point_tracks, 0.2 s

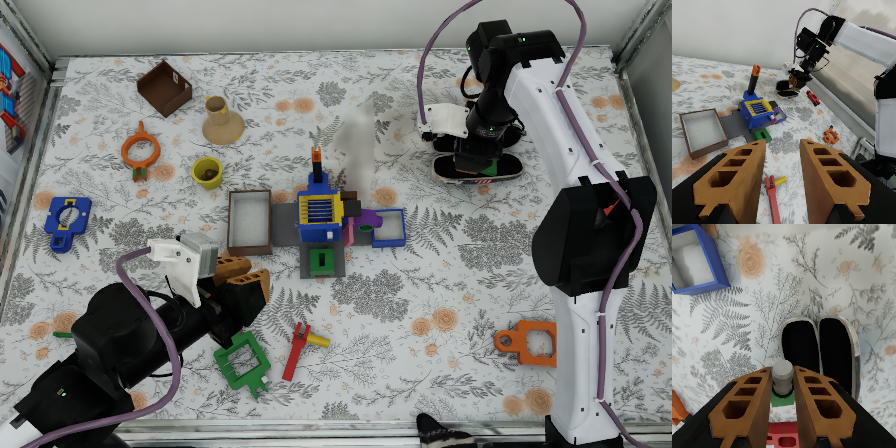R 214 -109 881, -10 41 91, 16 -89 42, 18. L -106 62 671, 68 -48 55, 72 31 -62, 30. Camera 845, -1 -42 -91
0: (491.7, 115.2, 0.772)
1: (464.5, 167.9, 0.873)
2: (465.8, 148.4, 0.889)
10: (171.3, 329.1, 0.605)
11: (264.7, 280.1, 0.655)
12: (239.7, 265.6, 0.687)

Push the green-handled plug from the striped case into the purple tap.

0: (492.4, 118.7, 0.734)
1: (455.3, 173.2, 0.830)
2: (457.6, 160.6, 0.843)
10: (193.7, 353.2, 0.583)
11: (278.2, 289.2, 0.643)
12: (247.8, 279.5, 0.672)
